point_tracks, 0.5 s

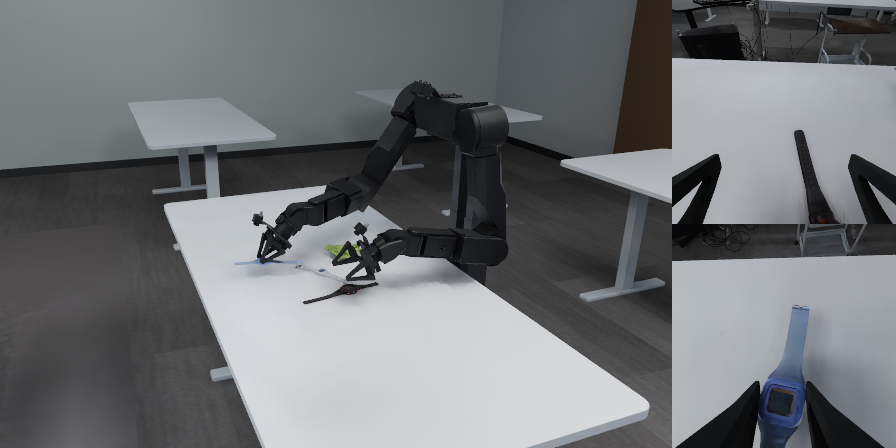R -226 103 1858, -63 78 3, -34 -31 89, 35. L 19 127 1698, -87 45 -19, -37 -35 86, 99. Camera 801, 0 -94 -34
0: (286.6, 227.1, 1.855)
1: (264.2, 261.0, 1.834)
2: (259.9, 254.4, 1.883)
10: (379.7, 249.8, 1.721)
11: (335.0, 261.0, 1.749)
12: (351.3, 278.7, 1.647)

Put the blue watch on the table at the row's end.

0: (288.0, 237.1, 1.819)
1: (266.3, 271.3, 1.803)
2: (263.5, 269.0, 1.819)
